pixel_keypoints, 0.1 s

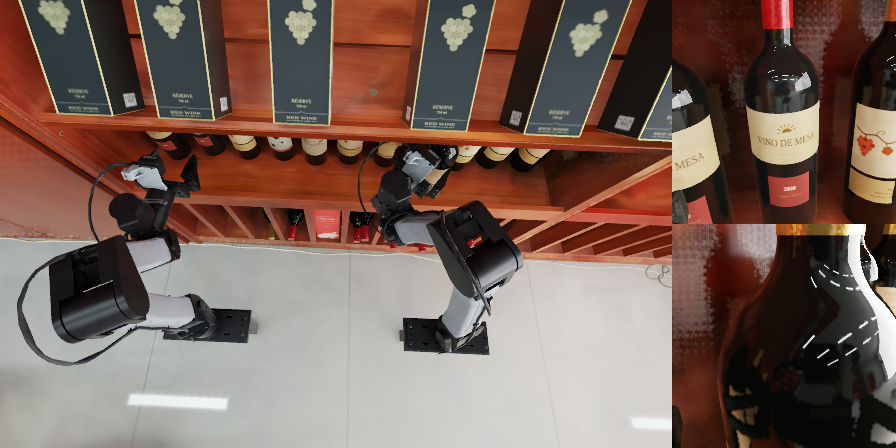R 240 -163 779, 72 -65 24, 69 69 -22, 97. L -390 -159 754, 13 -93 33, 99 12 -3, 90. Camera 837, 1 -33 -94

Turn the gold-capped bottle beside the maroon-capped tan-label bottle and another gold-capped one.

R567442505583376506619425500 L324469500
